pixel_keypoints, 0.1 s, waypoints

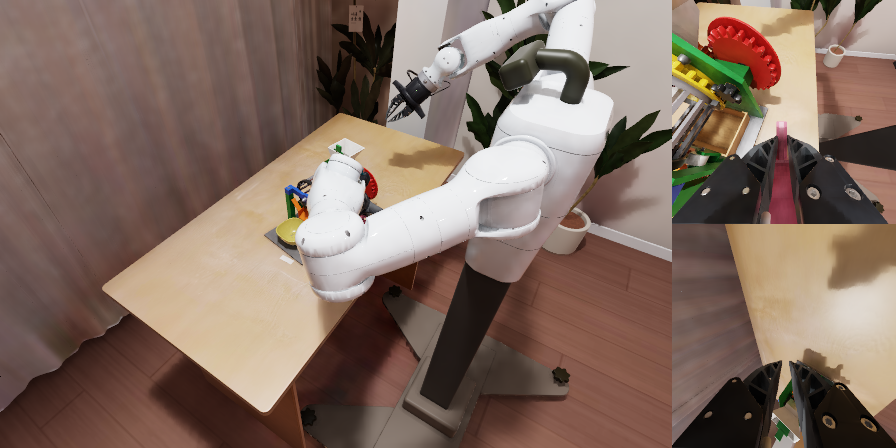R 176 -352 1286, -65 53 54, 63 78 -1, 10. L 74 -28 1082, 27 26 93, 89 31 -35, 12. Camera 856, 0 -72 -69

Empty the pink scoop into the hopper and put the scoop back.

R580305499551339500554346500 L522490507532513508526510503
